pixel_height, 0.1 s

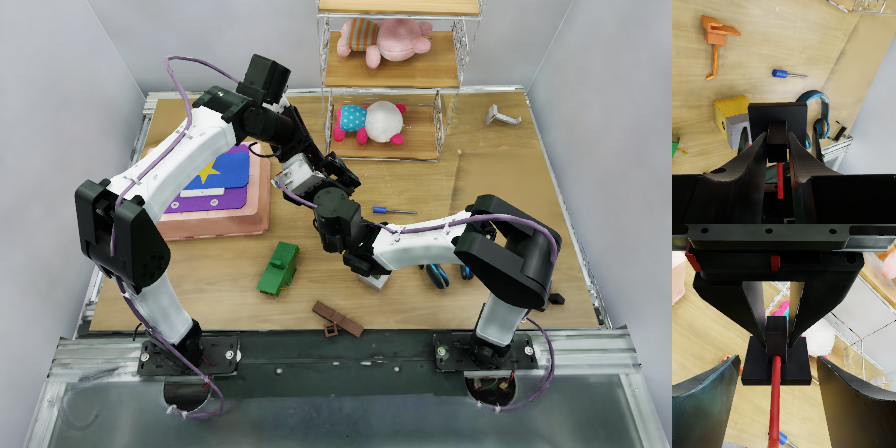R -38 663 500, -25 5 97, 79 -57 24, 66. L -58 646 521, 45 80 40, 79 -57 24, 16. Camera 861, -2 87 49, 100 2 0

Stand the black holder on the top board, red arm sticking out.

R325170198500500500458 L315157215500500500484
